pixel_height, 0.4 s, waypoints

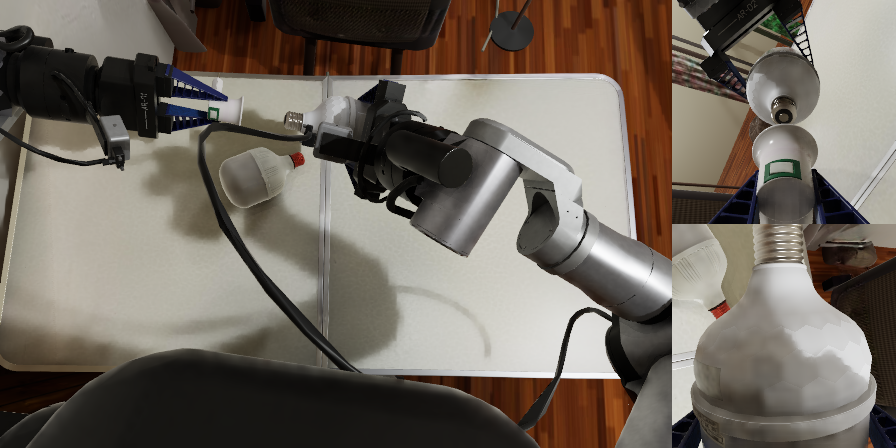R 29 628 263, -42 76 50, 20 -46 86, 94. L -163 576 277, 96 29 -6, -28 86 -42, 33. Camera 858, 0 98 19, 100 0 0

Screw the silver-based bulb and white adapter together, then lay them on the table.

R355132230500500500459 L239112273500501499467
